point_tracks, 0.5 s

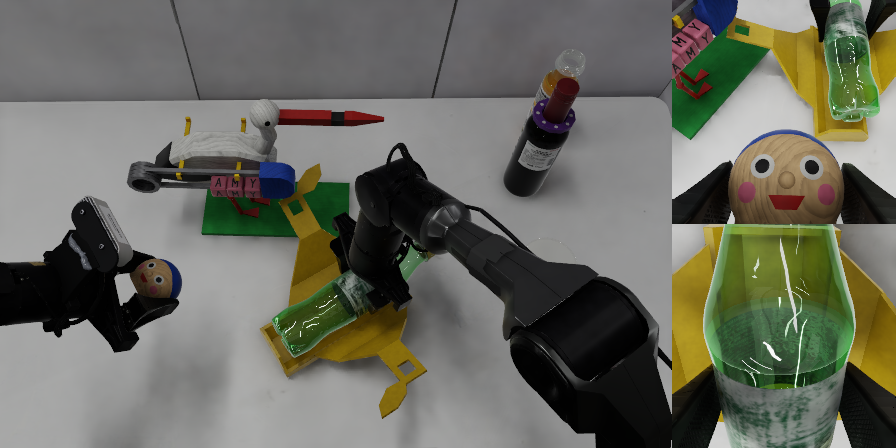R 37 83 861, -11 54 83, 54 73 -41, 60. L -204 68 716, 57 3 82, 53 75 -40, 55. Camera 879, 0 -46 -89
0: (378.3, 239.2, 0.761)
1: (347.0, 263.3, 0.877)
2: (380.3, 309.3, 0.844)
10: (54.0, 290.1, 0.617)
11: (168.3, 311.3, 0.701)
12: (140.5, 258.5, 0.731)

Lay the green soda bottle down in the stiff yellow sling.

0: (375.3, 235.4, 0.751)
1: (344.0, 262.4, 0.864)
2: (371.6, 302.4, 0.838)
10: (54.0, 290.0, 0.617)
11: (166.0, 307.1, 0.703)
12: (142.5, 262.3, 0.728)
